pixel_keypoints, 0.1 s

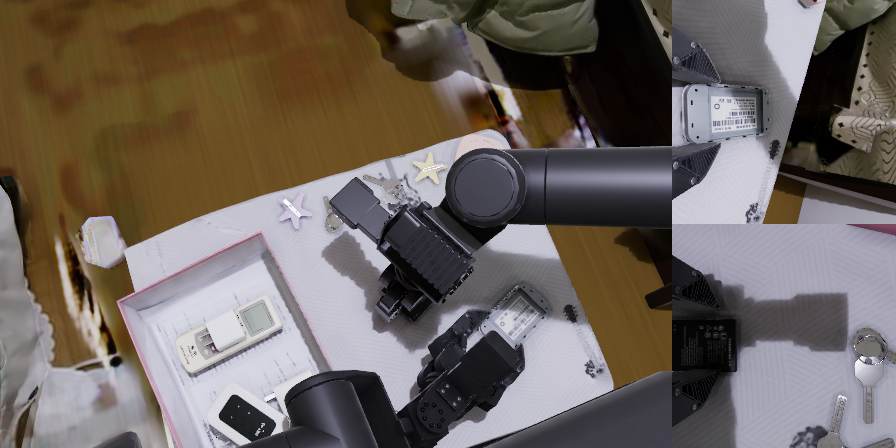R 100 93 904, 0 30 95, 70 -68 22, 55. L 223 152 882, 60 -32 74, 66 71 -23, 56. Camera 905, 0 -30 -95

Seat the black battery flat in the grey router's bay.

R581568500558616503582579497 L622729500679691501645638499
